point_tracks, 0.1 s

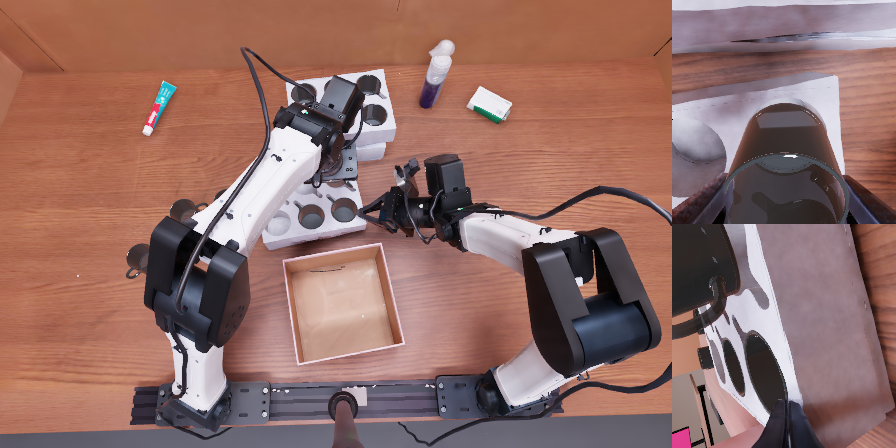R 57 -21 780, -83 0 55, 51 36 78, 0. L -6 -101 757, 12 8 99, 99 -8 -11, 50. Camera 795, 0 -33 -94
0: (422.3, 212.5, 0.713)
1: (362.4, 211.4, 0.772)
2: (367.0, 215.3, 0.787)
10: (324.0, 155.9, 0.638)
11: (351.2, 169.8, 0.753)
12: (315.1, 173.2, 0.761)

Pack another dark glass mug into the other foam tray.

0: (422.2, 216.5, 0.718)
1: (363.4, 216.4, 0.780)
2: (368.2, 220.5, 0.795)
10: (326.6, 159.6, 0.650)
11: (348.1, 175.3, 0.767)
12: (319.2, 177.7, 0.771)
